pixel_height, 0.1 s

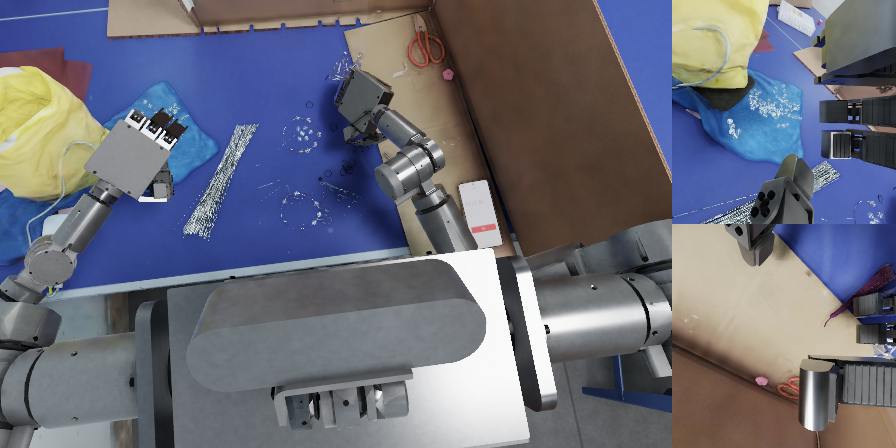R 96 859 418, 53 84 10, 27 -5 -96, 103, tips -60 -37 150, -90 -151 147, -69 -175 144, -5 -90 64. L -348 742 276, -16 97 19, 13 -17 98, 21, tips -57 92 119, -57 117 115, -33 140 123, -11 105 32. Camera 910, 0 99 17, 100 0 0

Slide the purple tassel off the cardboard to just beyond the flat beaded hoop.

R371114050500503501502t500499500i499499500r500500499 L164152168500500500502t500500499i500500500m500500500r500500501
